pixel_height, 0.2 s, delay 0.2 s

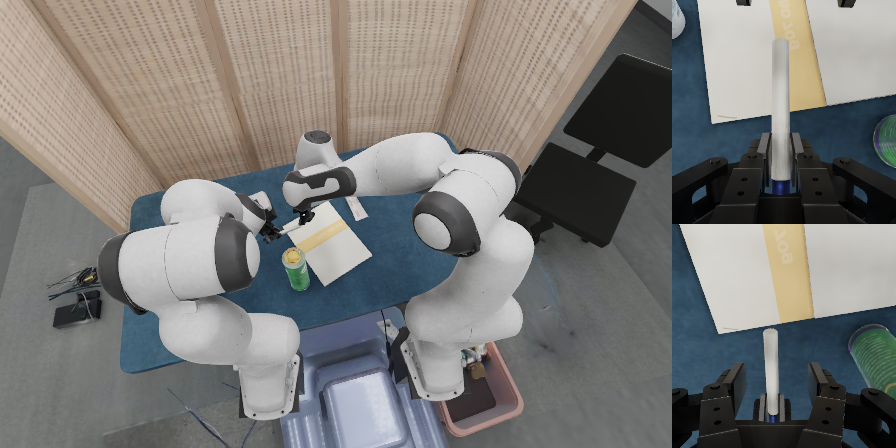R -136 941 592, -24 96 -11, 41 0 -91, 44. L -220 1000 560, 38 91 17, 42 -1 -91, 13. Camera 1126, -1 86 51, 100 2 0

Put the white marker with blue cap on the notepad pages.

R299215185500500500501 L279233128500502500487
